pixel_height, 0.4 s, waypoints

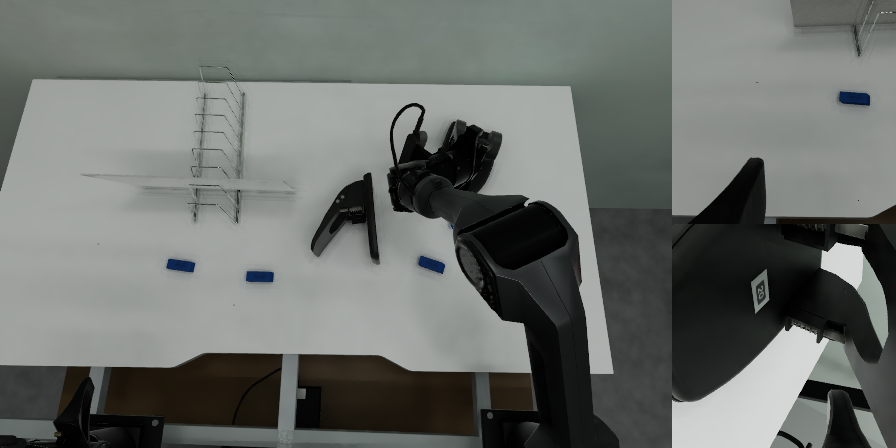R 254 724 366, 70 50 52, 21 -83 51, 40. L -331 527 -20, -3 62 78, 100 6 0, 100. Camera 829, 0 95 31, 100 0 0

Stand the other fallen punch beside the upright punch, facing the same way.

R436174187470455482502
